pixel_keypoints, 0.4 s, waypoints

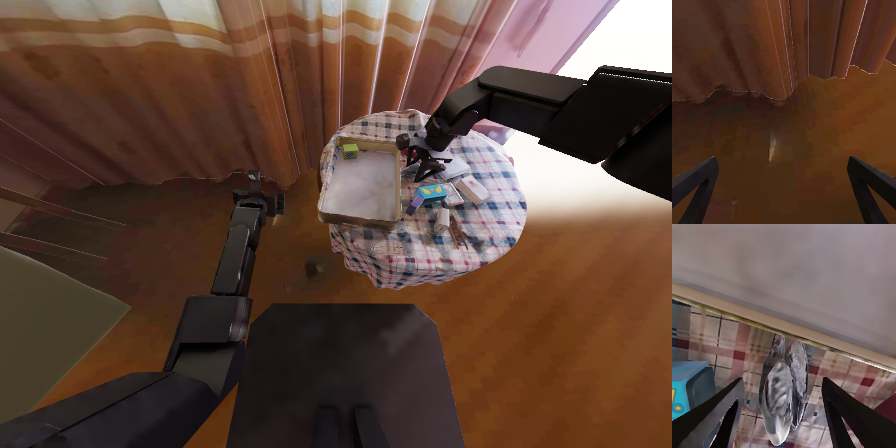R 225 -151 540, -21 52 83, -17 -85 49, 59. L -239 -97 631, -8 -49 87, 99 6 13, 99. Base. Camera 418, 0 -50 -87

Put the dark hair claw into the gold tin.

R605368510583441504572409511 L419480500447459500411455500 B500500500
